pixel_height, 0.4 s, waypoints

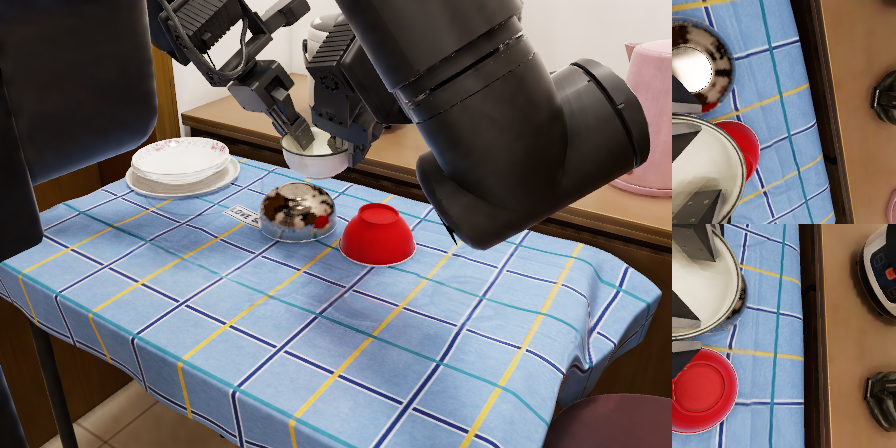R 19 338 806, 3 81 59, 89 25 -38, 10. L -52 337 860, 54 83 15, 58 -24 -78, 8. Camera 496, 0 49 87, 100 0 0

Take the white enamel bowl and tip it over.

R350153158500500500516 L300138159501499499492
